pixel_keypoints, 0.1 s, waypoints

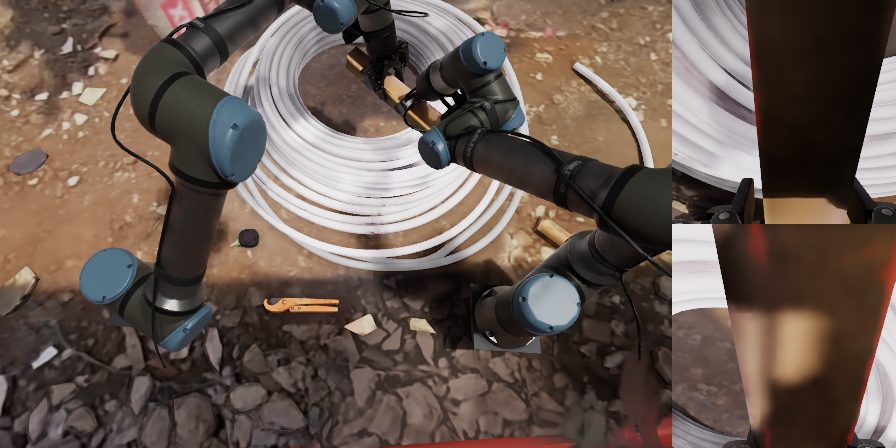R 177 -309 1053, -31 4 95, -71 65 -26, 46. L 142 -342 1061, 29 61 74, 72 -65 26, 61. Camera 1194, 2 -35 -94

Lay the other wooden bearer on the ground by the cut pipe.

R595292500574313495567323505 L537201454562252461532289454
